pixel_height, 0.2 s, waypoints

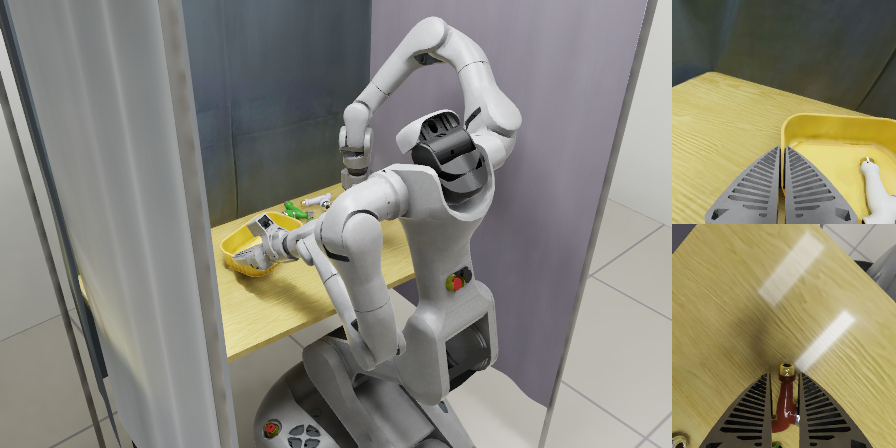R 66 1195 1680, 3 99 10, -17 10 -98, 35. L -268 1173 1551, -65 56 51, 57 -9 82, 4. Camera 1235, 0 56 83, 100 0 0

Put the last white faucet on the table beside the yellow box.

R349225087500509504501 L238258061501500501496
